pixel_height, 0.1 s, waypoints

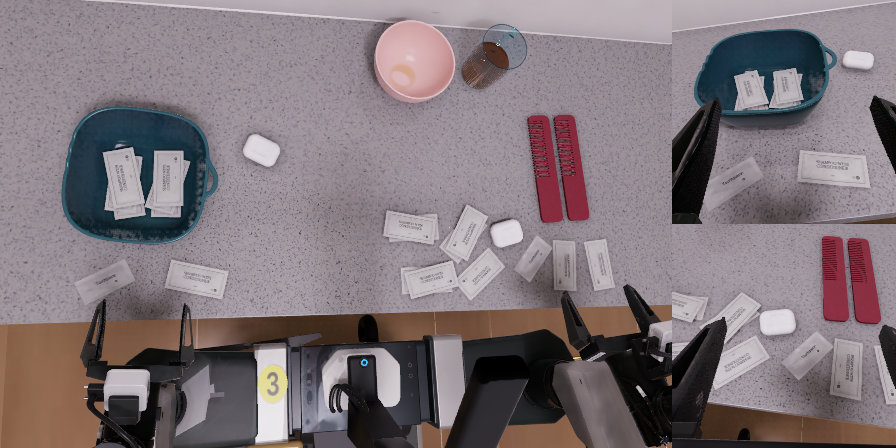R 509 651 -5, -12 40 91, 99 -3 14, 94. L -123 674 -24, 4 16 99, 100 8 -5, 95. Camera 857, 18 97 14, 98 -18 0

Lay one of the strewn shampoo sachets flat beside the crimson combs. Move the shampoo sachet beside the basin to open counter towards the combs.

R599296204496500500500 L145313181493500500500
